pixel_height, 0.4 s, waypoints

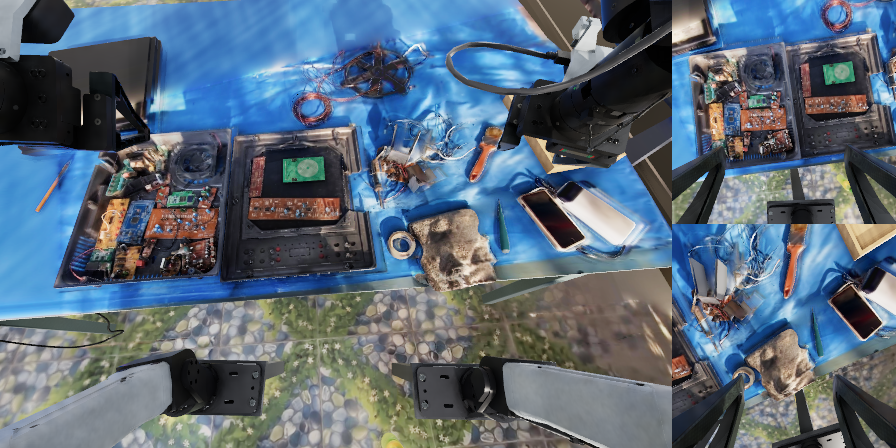R 267 309 256, 11 95 29, 94 0 -33, 72. L -266 230 220, 1 88 47, 100 1 -4, 98. Camera 541, -1 91 42, 100 1 0

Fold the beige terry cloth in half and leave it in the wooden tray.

R491171154492545485480
